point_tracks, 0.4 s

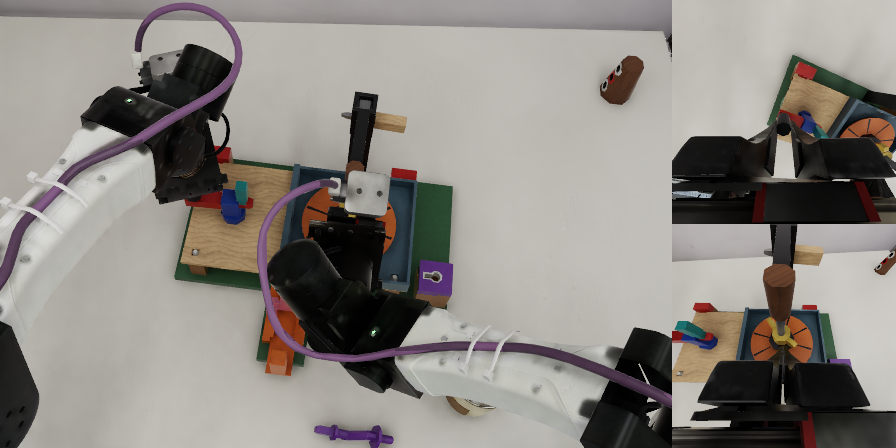R 16 7 831, 10 -68 72, 99 12 -2, 0. L -175 -47 835, -17 -5 98, 96 -23 15, 21. Camera 863, 4 -44 -90
0: (340.5, 306.4, 0.744)
1: (341.5, 228.4, 0.831)
2: (358.0, 230.5, 0.831)
10: (186.5, 184.1, 0.717)
11: (207.3, 181.4, 0.838)
12: (174.0, 188.9, 0.832)

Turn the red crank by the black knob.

0: (340.5, 306.4, 0.744)
1: (341.4, 228.4, 0.831)
2: (358.0, 230.5, 0.831)
10: (191.0, 203.3, 0.710)
11: (202.4, 199.5, 0.829)
12: (185.8, 203.5, 0.826)
